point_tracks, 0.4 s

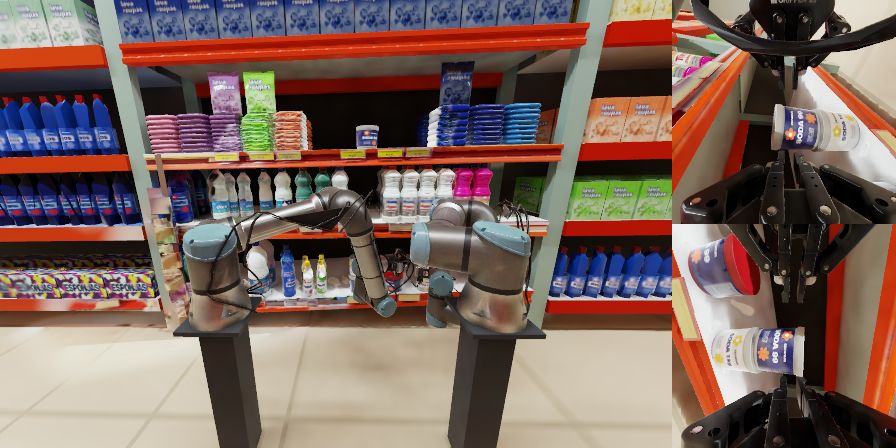R 458 194 1107, 33 -4 94, 7 -100 -7, 16. L 347 180 1171, 82 2 57, -8 99 7, 15. Camera 277, -2 -97 -25
0: (437.7, 272.3, 0.994)
1: (435.7, 270.2, 1.108)
2: (436.4, 262.5, 1.106)
10: (390.5, 262.9, 1.102)
11: (407.3, 264.7, 1.172)
12: (408.0, 257.6, 1.169)

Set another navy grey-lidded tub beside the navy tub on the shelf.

0: (439.7, 274.5, 1.001)
1: (437.7, 272.2, 1.115)
2: (438.6, 264.7, 1.113)
10: (391.4, 264.1, 1.117)
11: (408.3, 266.1, 1.185)
12: (409.1, 259.0, 1.182)
